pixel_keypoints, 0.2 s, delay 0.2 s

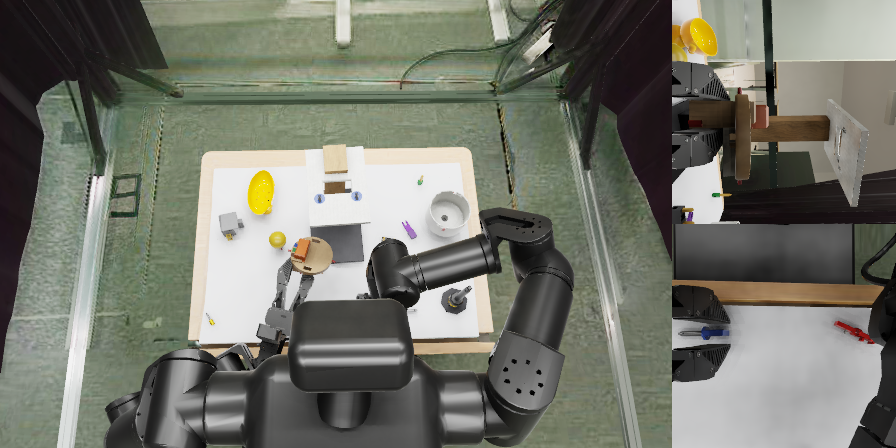R 58 249 1289, -14 35 93, -4 -94 35, 24. L -87 93 1228, 24 -93 26, 97 24 -7, 28. Camera 1334, 1 -34 -94

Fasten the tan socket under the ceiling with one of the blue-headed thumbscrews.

R532634502523658503522636501 L451630500471560500458555500
